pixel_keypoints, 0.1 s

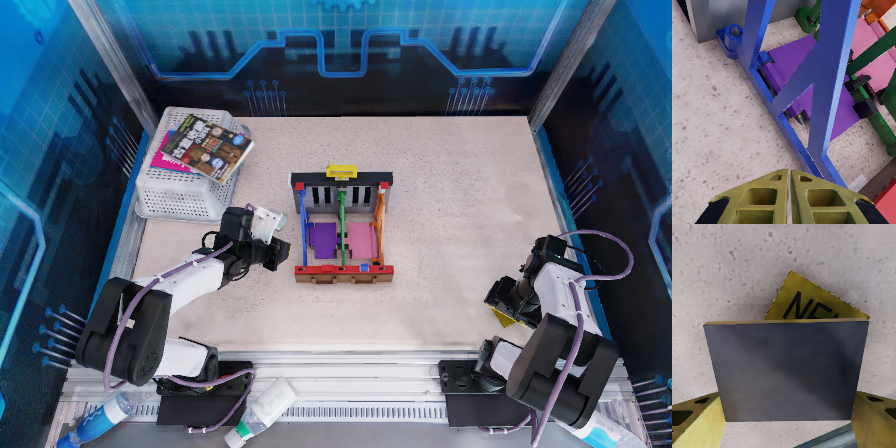R 392 200 944, 1 49 87, 83 48 -28, 61. L -121 55 995, 57 -7 82, 80 28 -53, 0. Camera 970, -1 -49 -87

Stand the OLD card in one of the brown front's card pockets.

R682594484636601478662628498 L414549467468554435454534466
